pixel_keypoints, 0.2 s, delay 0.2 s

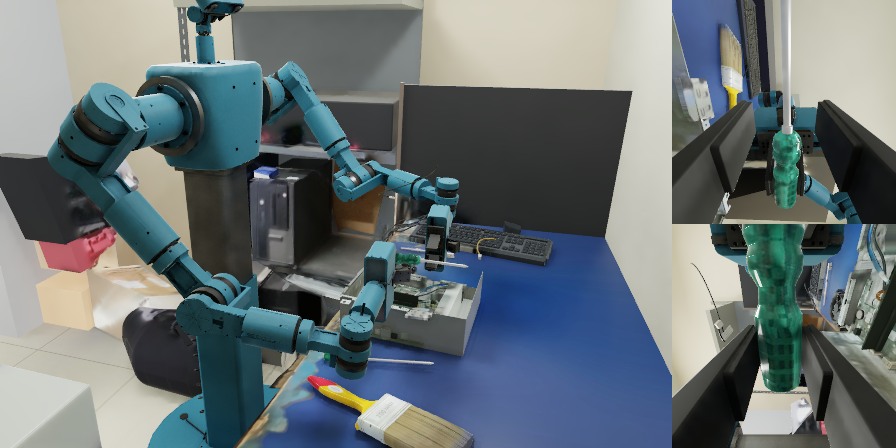R 123 79 1172, 29 -34 89, 0 94 35, 25. L 216 75 1178, -29 36 -89, -2 -93 -37, 40. Camera 671, 0 -94 -34

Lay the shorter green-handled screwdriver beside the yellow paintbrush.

R539536433551521452550534440 L601519500596533501594565499
